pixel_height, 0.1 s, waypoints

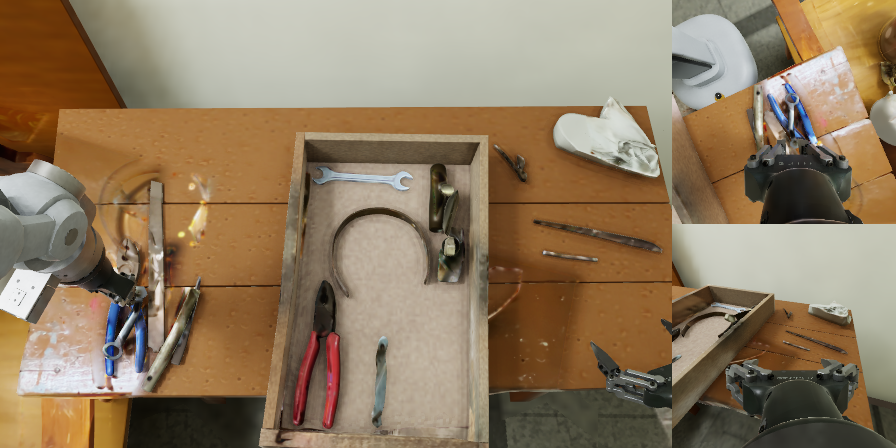R 390 824 199, -24 57 79, 96 0 29, 102. L -303 863 254, 1 100 1, -91 0 40, 21. Camera 943, 0 92 40, 100 0 0

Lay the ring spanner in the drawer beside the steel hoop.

L125302071499500501501
